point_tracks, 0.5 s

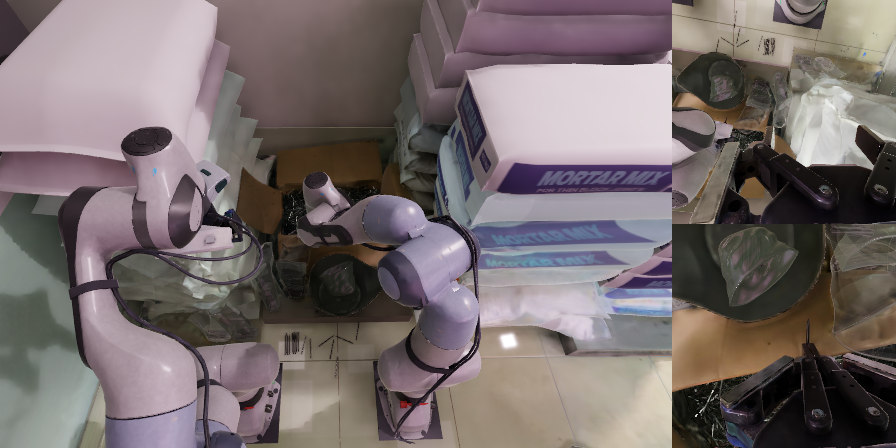R -48 42 1295, 2 49 87, -99 -11 9, 2. L -281 41 802, -3 47 88, -98 15 -12, 88. Camera 1379, 2 -54 -84
0: (321.1, 219.0, 1.191)
1: (326.0, 235.7, 1.294)
2: (320.1, 235.1, 1.296)
10: (197.0, 216.2, 0.696)
11: (189.5, 245.8, 0.795)
12: (237.6, 238.3, 0.808)

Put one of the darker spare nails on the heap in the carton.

0: (323.9, 197.4, 1.242)
1: (327.3, 215.4, 1.345)
2: (322.1, 214.9, 1.346)
